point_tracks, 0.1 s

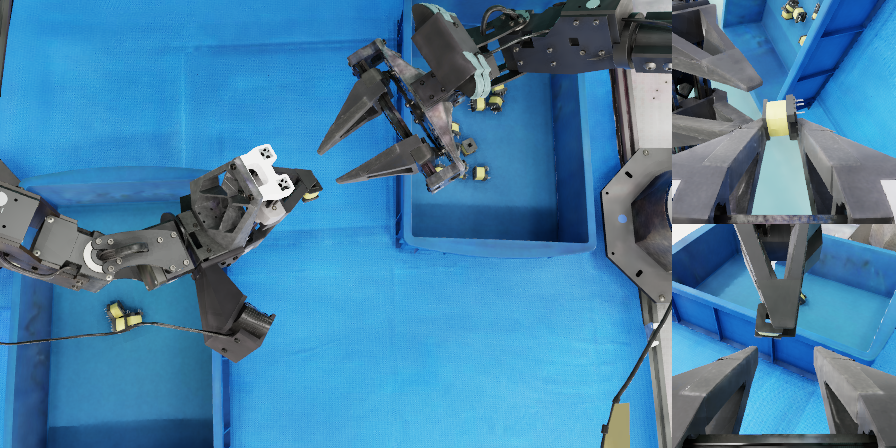R 1 -63 604, -84 53 11, -52 -84 15, 30. L -37 -37 602, 72 -32 61, -47 42 77, 14. Camera 802, 4 -21 -98
0: (441.9, 92.4, 0.591)
1: (350.4, 181.6, 0.600)
2: (324.0, 139.3, 0.608)
10: (192.5, 226.0, 0.528)
11: (291.1, 194.5, 0.615)
12: (306.1, 178.0, 0.589)

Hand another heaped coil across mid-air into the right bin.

0: (436.1, 104.3, 0.593)
1: (345.6, 193.8, 0.602)
2: (318.9, 151.2, 0.610)
10: (191.6, 225.3, 0.527)
11: (293.8, 190.3, 0.608)
12: (302.5, 180.7, 0.593)
